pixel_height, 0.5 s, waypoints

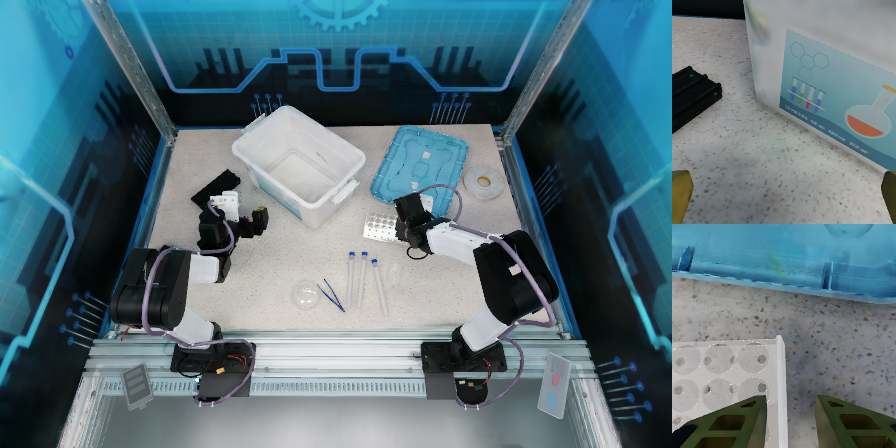R 212 918 511, 11 82 56, 97 3 -23, 22. L -258 869 545, 18 39 90, 98 -13 -13, 93. Camera 959, 0 87 50, 100 0 0

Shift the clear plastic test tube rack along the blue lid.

R414229043500502497501 L245209090
